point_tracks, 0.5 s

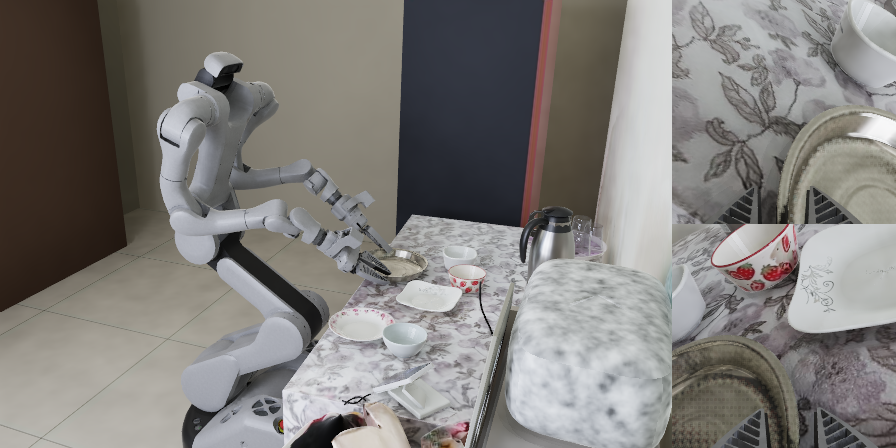R 155 166 1984, 82 51 25, -23 70 -67, 27. L 177 86 2191, 71 70 -2, 8 -11 -99, 28. Base. Camera 865, 0 -94 -34
0: (354.2, 257.8, 1.954)
1: (386.6, 271.0, 2.000)
2: (383.9, 282.5, 1.968)
10: (362.4, 224.7, 2.193)
11: (388.1, 248.4, 2.167)
12: (385.9, 249.3, 2.214)
base: (0.000, 0.000, 0.000)

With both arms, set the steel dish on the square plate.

0: (354.4, 257.4, 1.953)
1: (386.1, 273.8, 1.990)
2: (385.0, 278.6, 1.977)
10: (361.8, 225.4, 2.194)
11: (386.6, 249.7, 2.182)
12: (385.7, 250.0, 2.202)
